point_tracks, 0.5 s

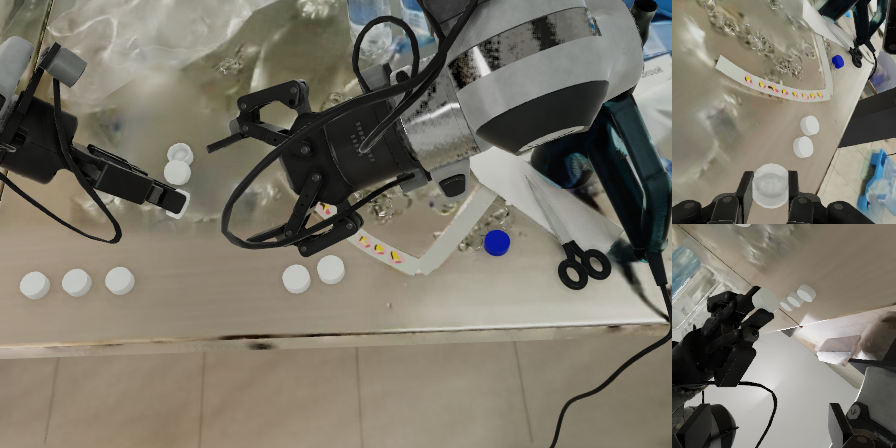R -97 -26 617, -89 33 32, 38 92 11, 87. L -177 -27 720, 80 39 46, 40 23 -89, 29. Camera 700, -10 -47 -88
0: (347.9, 148.3, 0.579)
1: (206.9, 141.6, 0.611)
2: (253.1, 249.3, 0.623)
10: (58.0, 149.5, 0.665)
11: (173.7, 203.3, 0.698)
12: (165.4, 194.4, 0.741)

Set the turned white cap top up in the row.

0: (324.3, 191.8, 0.620)
1: (188.2, 143.8, 0.615)
2: (204.9, 254.7, 0.646)
10: (28.6, 190.2, 0.642)
11: (156.8, 204.9, 0.652)
12: (159.3, 199.4, 0.672)
